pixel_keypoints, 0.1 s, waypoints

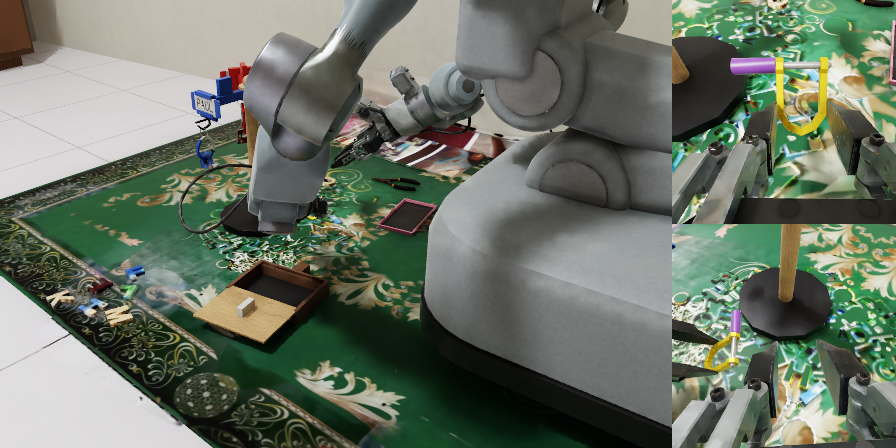R 2 -132 1362, -76 43 49, 20 -55 81, 29. L -48 -28 1330, 15 6 99, 99 6 -15, 34. Camera 696, -1 -88 -48

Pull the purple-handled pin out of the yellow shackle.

R546369504499418506503404502 L469471506485479508475479504
